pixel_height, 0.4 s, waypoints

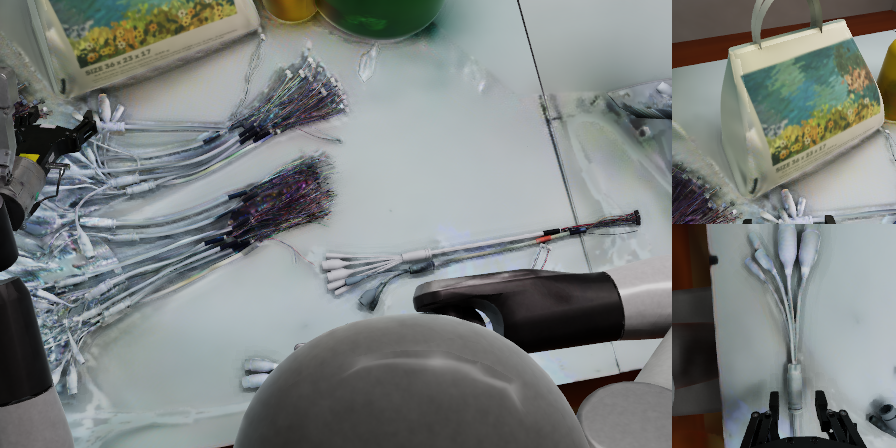R 40 1049 62, -34 94 -5, -13 1 99, 35. L -392 918 395, 4 58 81, 100 4 -7, 69. Camera 1088, 0 97 25, 100 0 0

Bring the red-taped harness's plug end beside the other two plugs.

R363363018501499499499
